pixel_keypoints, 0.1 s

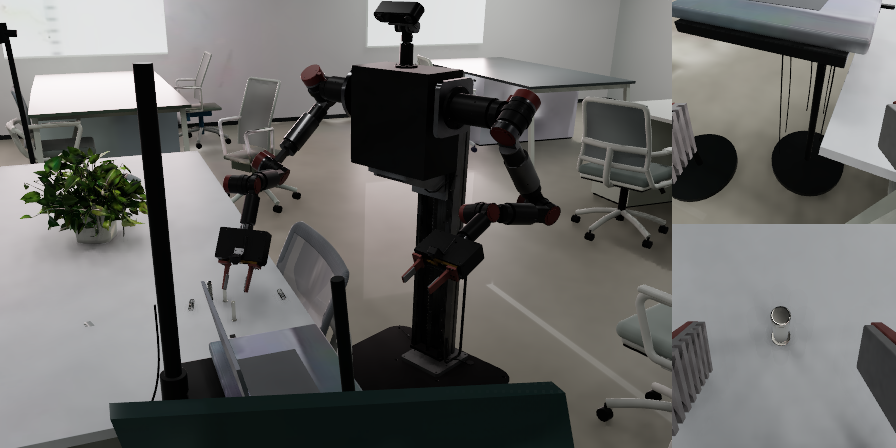R -276 171 1797, -15 96 -24, -97 -9 24, 56. L 194 135 1521, -68 56 -47, -69 -26 68, 70. Base. Camera 868, 0 -94 -34

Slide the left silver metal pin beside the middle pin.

R408530500412595501389590499 L613542500 B500500500
